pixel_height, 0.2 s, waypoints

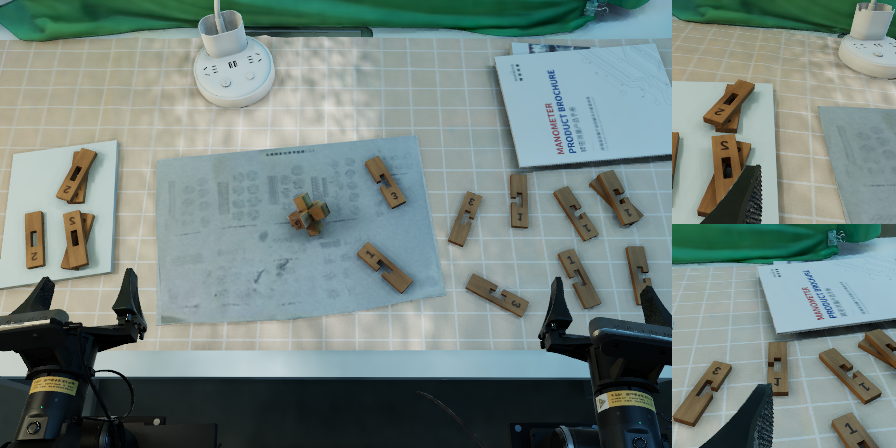R 317 691 197, 11 28 95, 99 -1 -11, 100. L -306 699 211, -4 29 96, 99 -10 7, 100. Camera 855, 0 92 38, 100 0 0

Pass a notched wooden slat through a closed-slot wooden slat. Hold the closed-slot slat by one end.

R614293150472508495500 L079270157476498509500
